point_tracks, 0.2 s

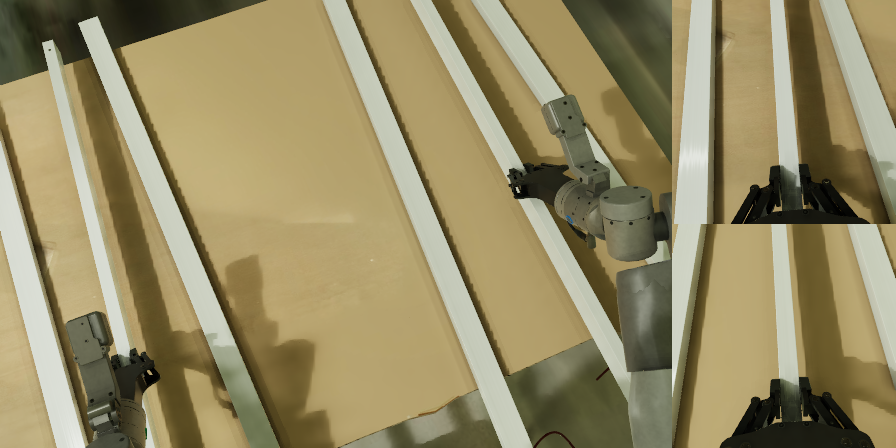R 286 -80 1054, -25 -32 92, 94 -32 15, 18. L -289 185 938, -24 -32 92, 94 -32 14, 18. Camera 1008, 0 -40 -92
0: (565.1, 193.3, 0.944)
1: (510.7, 175.8, 1.051)
2: (532.6, 168.1, 1.056)
10: (121.5, 408.9, 0.828)
11: (139.0, 354.5, 0.940)
12: (111.9, 364.0, 0.935)

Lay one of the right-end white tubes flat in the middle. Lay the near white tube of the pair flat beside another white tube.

0: (565.2, 192.0, 0.942)
1: (515.6, 172.2, 1.050)
2: (527.3, 168.1, 1.053)
10: (120.8, 407.9, 0.826)
11: (131.6, 355.3, 0.937)
12: (117.3, 360.2, 0.934)
